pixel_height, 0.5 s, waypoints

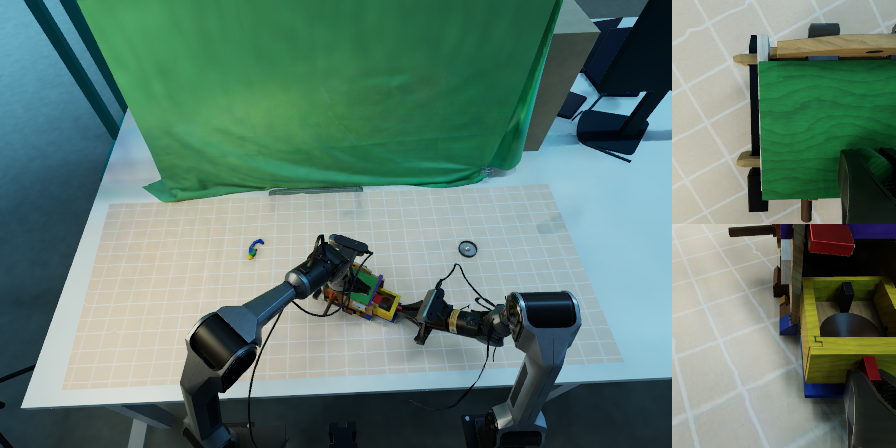R 149 993 403, -80 47 38, 43 0 90, 5. L 2 917 439, 12 96 24, 90 -1 -43, 14. Camera 1027, -2 83 56, 100 2 0

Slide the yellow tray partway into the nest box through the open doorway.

R405313033499501498495 L344285110500500500486
